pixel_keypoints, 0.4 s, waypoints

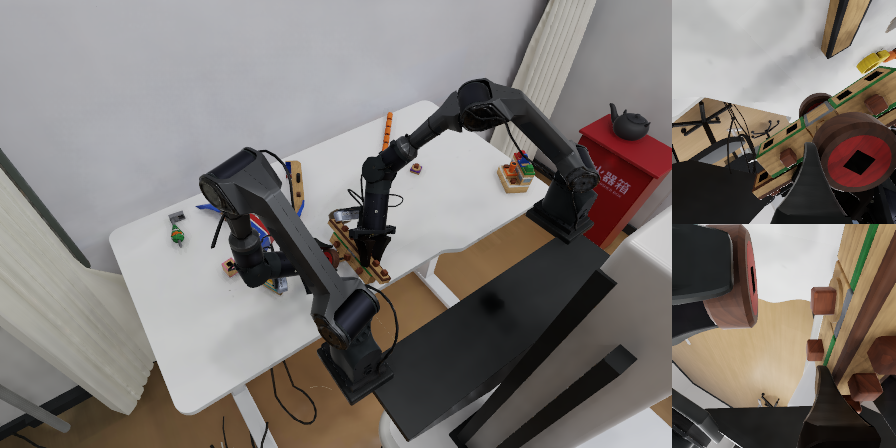R 82 87 1012, -8 98 17, 73 -6 69, 31. L -17 84 1003, 71 -2 70, -20 -96 17, 51. Camera 932, 0 -64 -77

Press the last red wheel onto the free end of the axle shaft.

R539480500531555511537553490 L461559510499541504502560511
